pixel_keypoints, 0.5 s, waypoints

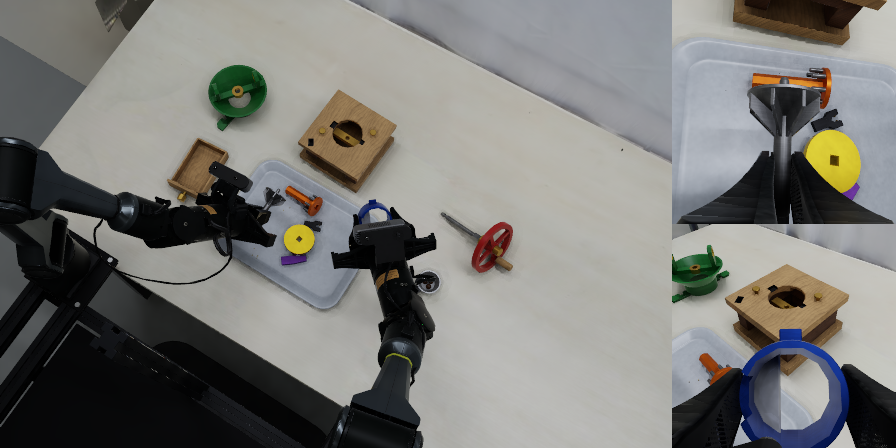R 64 -7 1202, -17 -68 71, 98 -18 6, 54. L -132 -16 1294, 52 -9 85, 78 45 -43, 10. Camera 1307, 0 -31 -95

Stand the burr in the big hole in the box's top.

R555574500521499500557489500 L399458492454471485446473485
